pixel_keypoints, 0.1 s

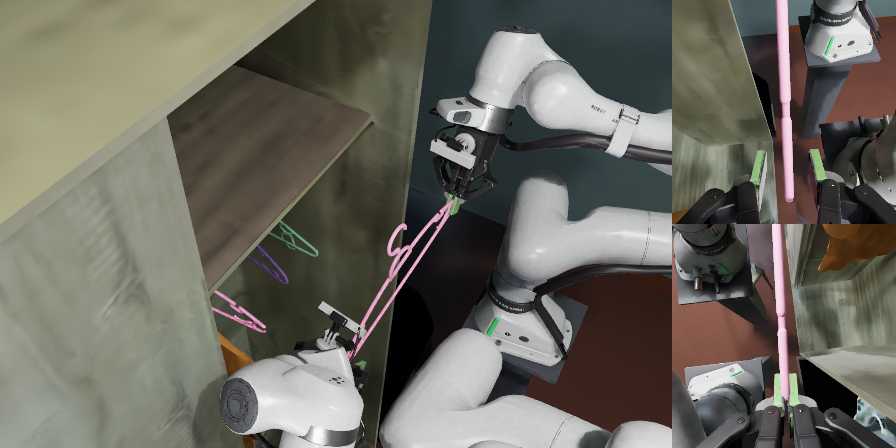R 225 -34 1224, -25 87 44, -81 -43 40, 7. L 22 240 1107, 43 3 90, 81 43 -40, 42. Camera 1373, 0 -68 -74

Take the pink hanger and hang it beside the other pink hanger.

R637387500620475501611468499 L482723500526717501499691499
